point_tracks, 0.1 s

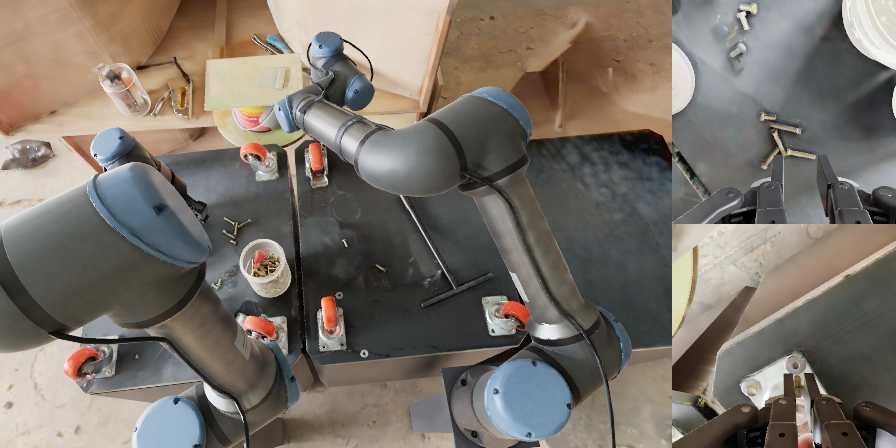R -38 -243 1251, -6 55 84, 90 38 -19, 9. L -333 -20 1057, 23 40 89, -89 -28 36, 25. Camera 1074, -2 -43 -90
0: (324.3, 107.6, 1.151)
1: (318.4, 137.9, 1.254)
2: (327.4, 141.4, 1.248)
10: (170.9, 193.0, 0.951)
11: (192.0, 213.4, 1.065)
12: (206.2, 218.5, 1.049)

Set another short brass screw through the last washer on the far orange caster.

0: (324.3, 107.6, 1.151)
1: (319.8, 138.5, 1.253)
2: (326.0, 140.9, 1.249)
10: (168.9, 197.0, 0.947)
11: (189.4, 216.2, 1.062)
12: (202.5, 223.7, 1.045)
